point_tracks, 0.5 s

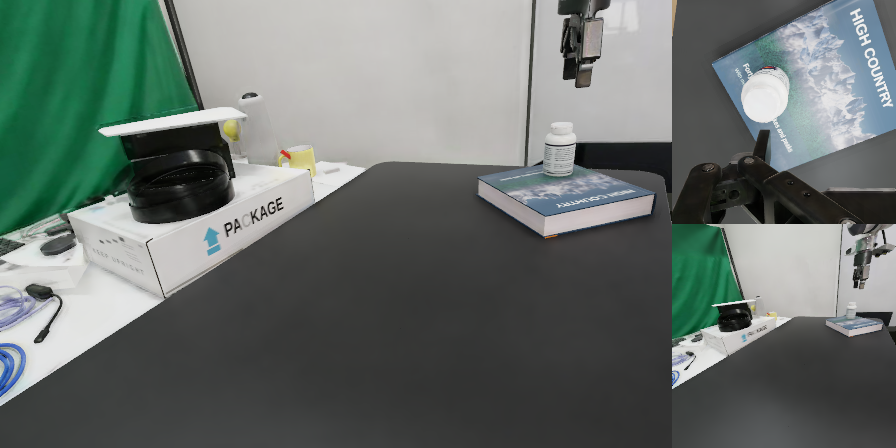R 423 -247 726, 14 89 42, -25 45 -86, 90. Camera 354, -13 -91 -40
0: (583.2, 8.4, 0.675)
1: (568.1, 79.7, 0.773)
2: (583.5, 89.3, 0.679)

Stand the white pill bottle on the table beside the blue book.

0: (578.5, 18.2, 0.711)
1: (564.8, 86.2, 0.807)
2: (580.0, 94.4, 0.712)
